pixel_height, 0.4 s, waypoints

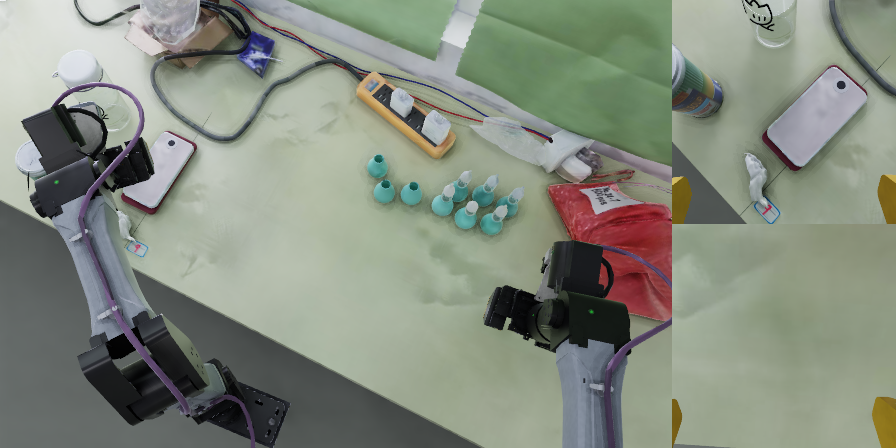R 302 901 148, 6 99 15, 93 0 -36, 92. L -368 844 394, -19 82 54, 95 2 31, 92. Camera 1049, 0 94 33, 100 0 0

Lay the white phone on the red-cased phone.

R530323148499500500501 L103158223508500501501
